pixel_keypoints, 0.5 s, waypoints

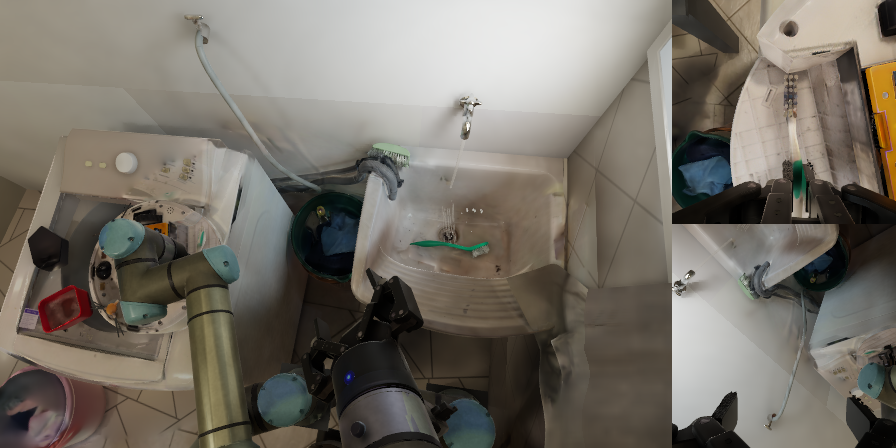R 13 93 500, -16 -44 88, -71 68 20, 88. L -370 105 1042, 9 25 96, -99 -9 12, 10. Camera 1413, -14 -35 -92

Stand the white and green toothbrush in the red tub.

R533720500541569500480651500 L320536440342550446349551447
